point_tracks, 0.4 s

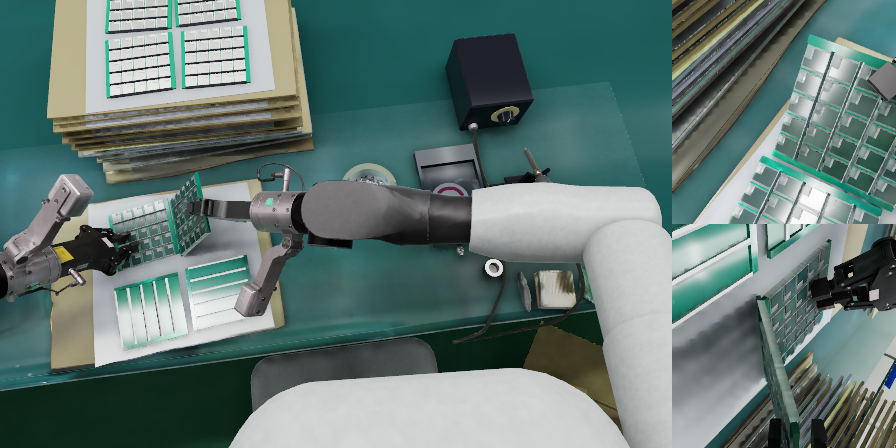R -212 -21 778, -82 -4 57, -57 -11 -82, 19. L -346 30 822, 43 -19 88, 71 67 -21, 16. Camera 815, 0 -31 -95
0: (255.9, 212.2, 0.709)
1: (209.6, 212.0, 0.794)
2: (190.0, 208.7, 0.762)
10: (58.9, 260.6, 0.716)
11: (133.1, 249.9, 0.818)
12: (119.3, 234.8, 0.826)

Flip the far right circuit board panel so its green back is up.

0: (260.8, 213.2, 0.723)
1: (212.6, 212.3, 0.803)
2: (202.5, 210.9, 0.787)
10: (62.2, 263.8, 0.722)
11: (135.7, 254.1, 0.824)
12: (121.5, 238.5, 0.832)
